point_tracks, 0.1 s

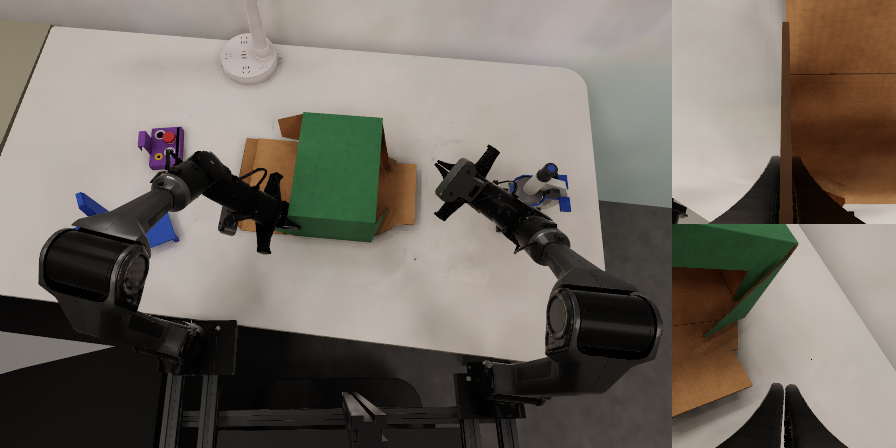R 216 -116 842, -46 -56 69, 57 -78 -25, 0. L -88 2 856, 57 34 75, 10 -93 35, 3. Camera 878, 0 -34 -94
0: (484.5, 197.2, 0.760)
1: (439.5, 170.9, 0.845)
2: (445.7, 162.8, 0.840)
10: (251.1, 202.8, 0.767)
11: (294.2, 219.7, 0.860)
12: (292.7, 229.9, 0.852)

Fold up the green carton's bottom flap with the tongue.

0: (484.6, 209.1, 0.781)
1: (434.1, 188.7, 0.863)
2: (439.7, 180.8, 0.862)
10: (246.0, 203.6, 0.772)
11: (291.9, 220.5, 0.860)
12: (290.5, 229.5, 0.853)
